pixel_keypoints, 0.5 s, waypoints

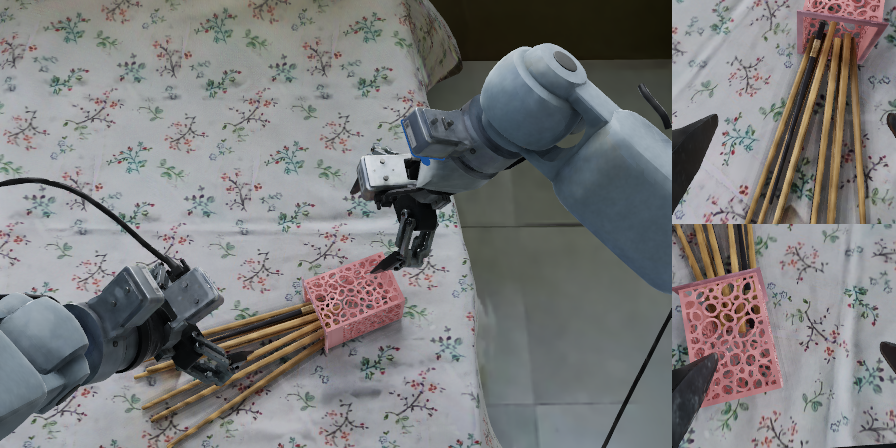R 30 11 1117, -53 44 73, -22 -90 38, 101. L -122 103 1075, 47 -2 88, 58 76 -29, 101. Camera 1132, 0 -41 -91

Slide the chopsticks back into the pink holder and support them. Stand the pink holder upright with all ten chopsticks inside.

R557509494546653504504520504 L339682578429748560393613567
